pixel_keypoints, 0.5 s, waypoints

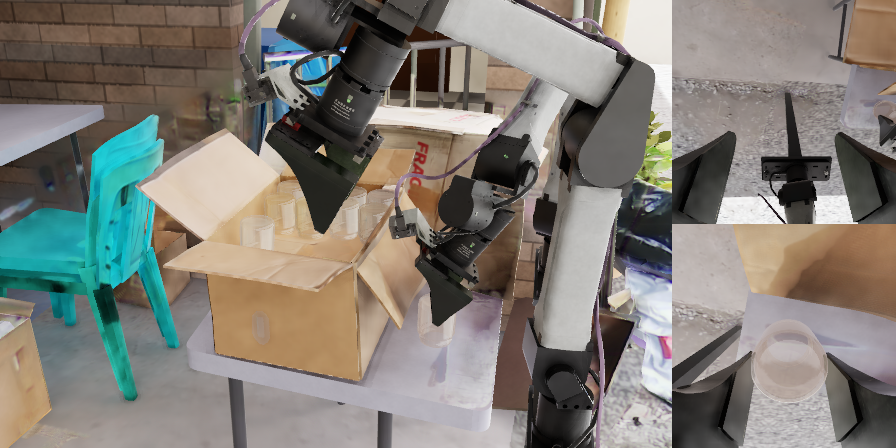R 158 129 1139, -58 72 39, 11 -40 91, 57. L -6 -24 808, -45 76 47, 26 -40 88, 87. Camera 693, -1 -92 -39

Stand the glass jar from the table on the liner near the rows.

R615378496583492495573467485
